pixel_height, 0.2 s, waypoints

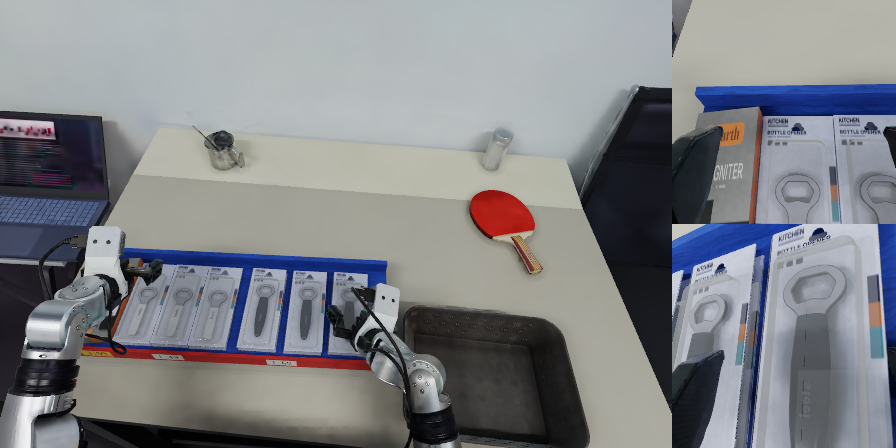R 44 685 337, -32 60 73, 89 46 1, 79. L -341 604 392, -1 58 81, 100 7 -4, 79. Camera 774, 2 78 63, 100 -3 0

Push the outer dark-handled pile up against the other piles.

R339315086499498499501 L135262169500500500501
